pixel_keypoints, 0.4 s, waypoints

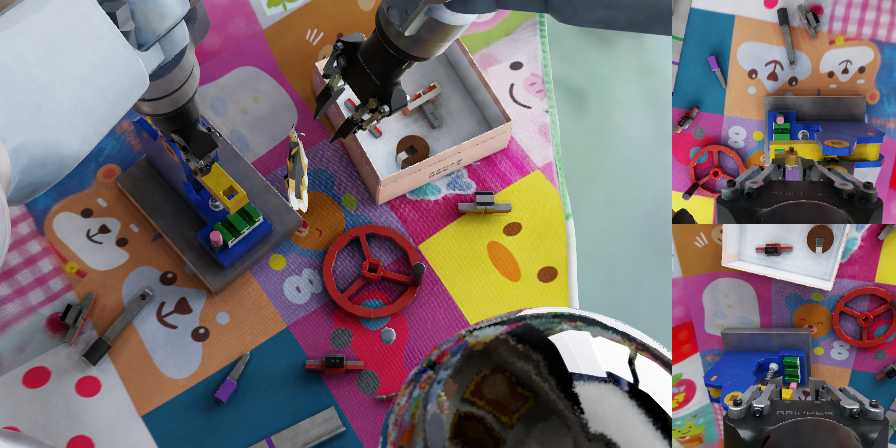R -9 -106 996, -42 41 81, 57 81 -11, 29. L -145 -63 988, 6 35 94, -65 -69 30, 15. Camera 1113, 0 -39 -92

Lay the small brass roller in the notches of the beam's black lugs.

R544263500479324500507383500 L328278512348350509359369513
